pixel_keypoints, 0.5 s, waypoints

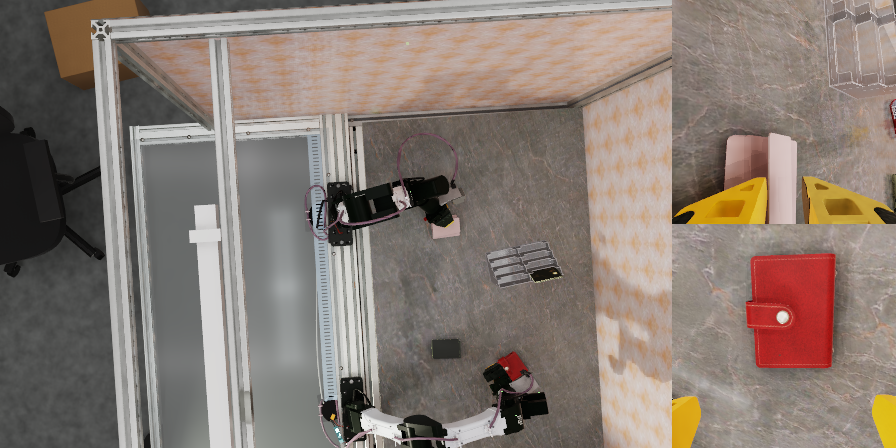R 504 479 1906, 18 -14 97, 56 83 2, 92. L 350 -15 1966, 69 47 56, 16 65 -74, 18. Camera 2000, 2 0 -100

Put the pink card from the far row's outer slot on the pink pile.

R670762500655713500678762500 L593438455619476457615463457
